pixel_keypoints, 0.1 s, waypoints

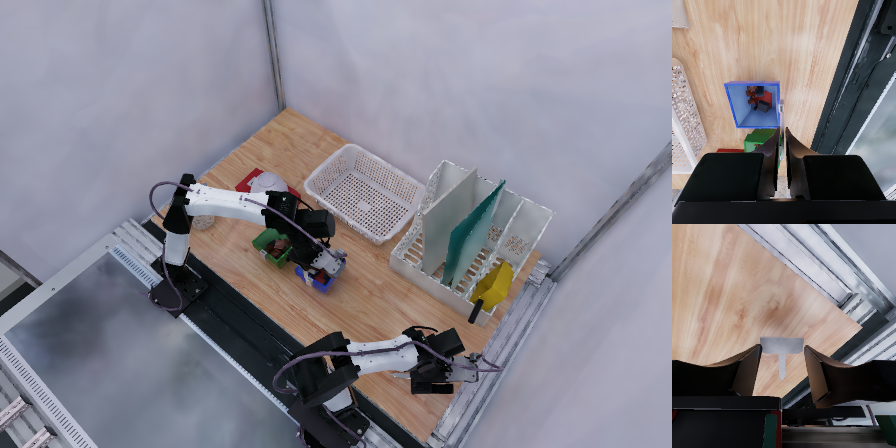R 228 400 1149, 37 54 76, -9 83 -55, 65. L -76 118 1195, 30 68 68, -55 70 -46, 4. Camera 1235, 0 -55 -84

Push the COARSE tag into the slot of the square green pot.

R576706500586714491586740510 L460524504474569505477563502
